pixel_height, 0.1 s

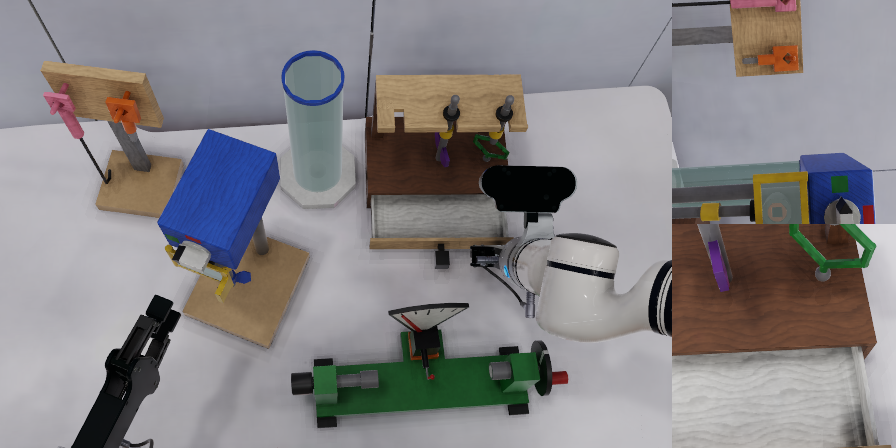R 212 886 339, 1 91 42, 100 -1 1, 0. L -163 658 187, 37 0 93, 0 -100 0, 29. Camera 914, 0 92 39, 100 0 0

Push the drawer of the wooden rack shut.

R494241029501500501500 L162318256500500500501
